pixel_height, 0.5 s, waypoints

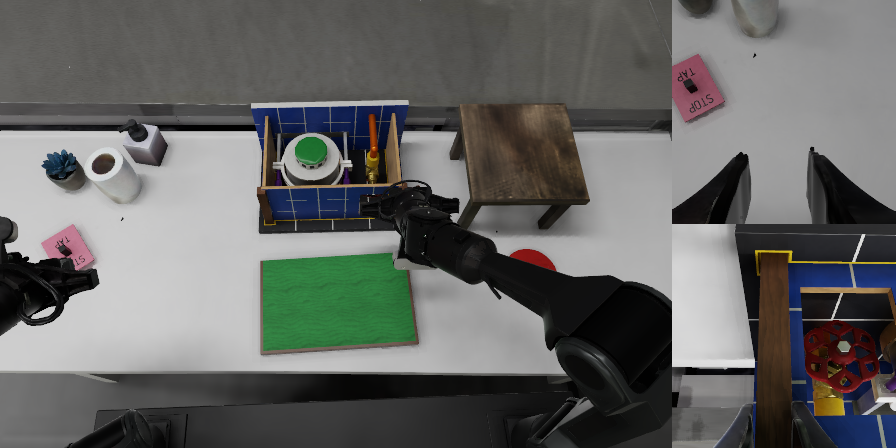R 115 732 387, -2 74 67, -100 -1 -2, 15. L -358 567 198, -9 80 59, 99 1 14, 28. Camera 849, 0 91 42, 100 0 0

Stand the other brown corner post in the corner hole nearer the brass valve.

R403199118500500500513 L086274243496492496472
